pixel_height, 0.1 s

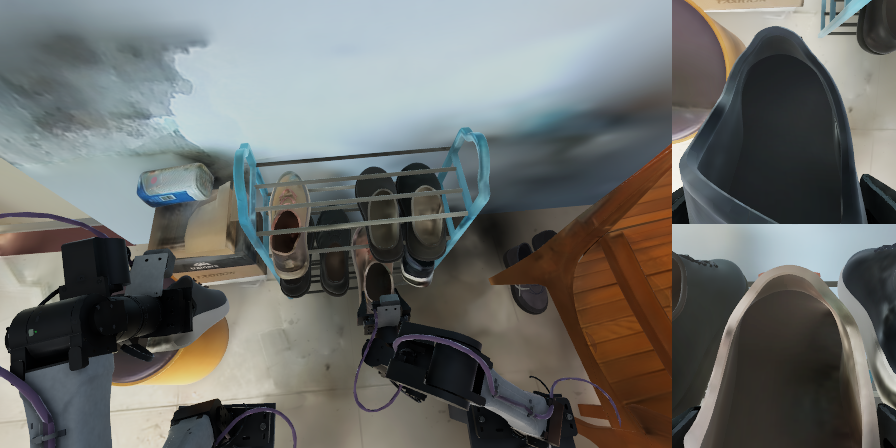R 95 869 199, -8 24 97, 100 -2 9, 75. L -293 594 112, -3 97 26, 99 0 10, 63. Camera 1276, -2 91 42, 100 2 0

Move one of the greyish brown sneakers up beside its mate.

R388309435506510509460 L172310683500500500459
